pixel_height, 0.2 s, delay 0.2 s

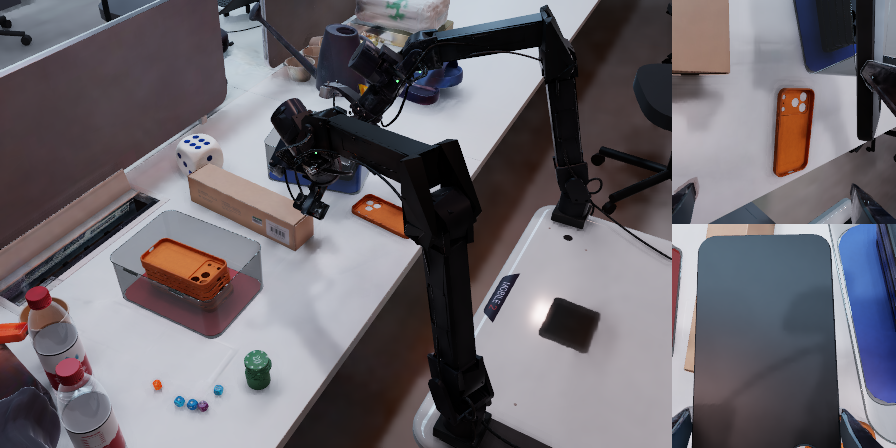R 11 694 1095, -58 81 -8, 40 37 84, 81. L -4 681 948, 15 77 62, 43 -62 66, 87. Camera 853, 0 63 77, 100 0 0

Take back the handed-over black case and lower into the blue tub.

R337138149513493494486 L350188148491496520501
